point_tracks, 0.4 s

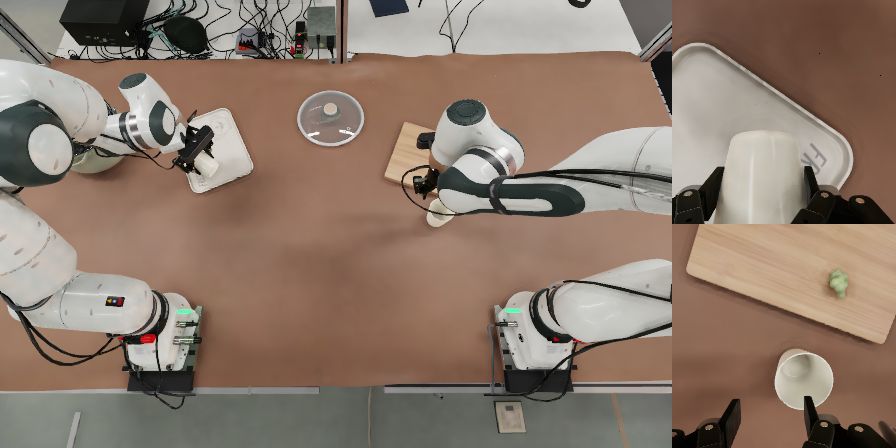R 280 -82 954, 10 36 93, 99 -4 -10, 56. L -439 -199 1125, 14 43 89, -51 80 -30, 68. Camera 1037, -1 -35 -94
0: (442.9, 174.0, 0.843)
1: (421.1, 195.6, 0.958)
2: (448.7, 194.3, 0.951)
10: (185.2, 141.3, 1.018)
11: (196.1, 174.6, 1.112)
12: (212.7, 154.7, 1.139)

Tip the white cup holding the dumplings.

0: (443.0, 174.1, 0.843)
1: (421.3, 195.6, 0.958)
2: (448.6, 194.3, 0.951)
10: (189.1, 142.3, 0.982)
11: (194.9, 168.0, 1.086)
12: (202.3, 156.1, 1.103)
